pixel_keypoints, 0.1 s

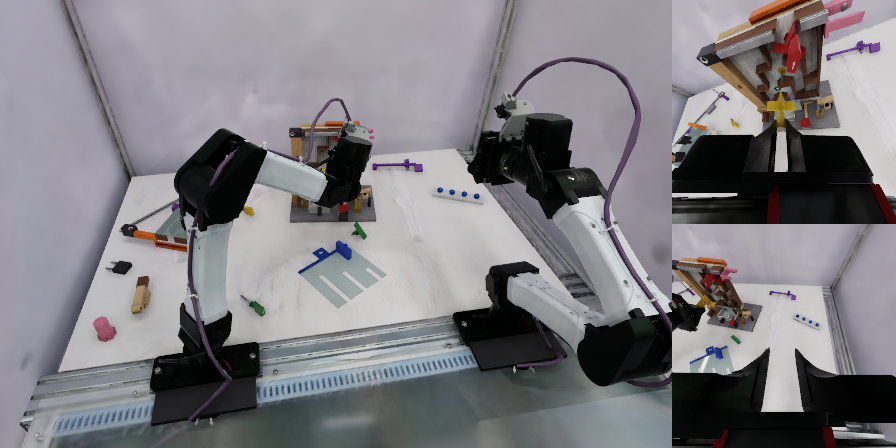R 307 -125 865, -22 -41 89, 98 -14 17, 38. L -6 -122 1020, -10 -42 90, 96 21 20, 11. Camera 727, 0 -77 -63

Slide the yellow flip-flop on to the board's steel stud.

R678439500631414499658410501 L504449504503425502495423504
